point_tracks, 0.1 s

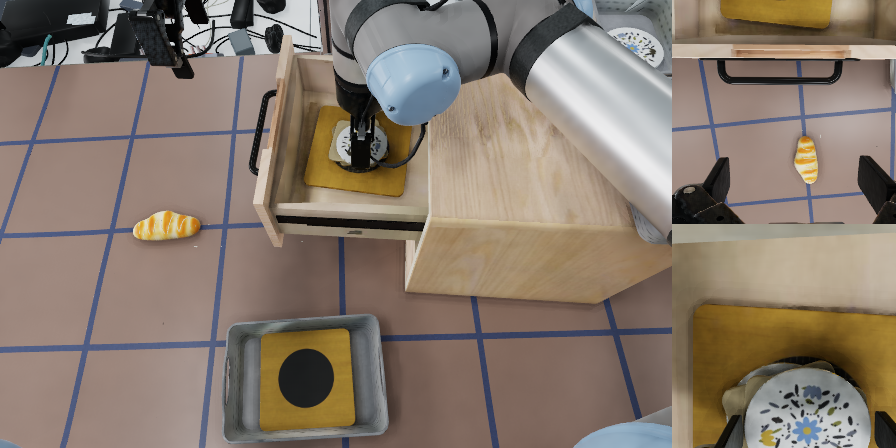R 44 -128 696, 5 42 90, -8 90 -42, 88. L -175 -216 532, 5 41 91, -8 91 -41, 88. Camera 807, -5 -42 -91
0: (363.5, 93.2, 0.587)
1: (364.6, 118.1, 0.719)
2: (361.2, 173.6, 0.673)
10: (151.7, -45.7, 0.423)
11: (184.8, 83.5, 0.510)
12: (203.6, 18.6, 0.554)

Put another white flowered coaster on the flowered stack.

0: (363.4, 92.5, 0.586)
1: (364.3, 120.6, 0.715)
2: (361.4, 169.6, 0.675)
10: (151.7, -45.8, 0.423)
11: (184.7, 83.6, 0.510)
12: (203.7, 18.4, 0.555)
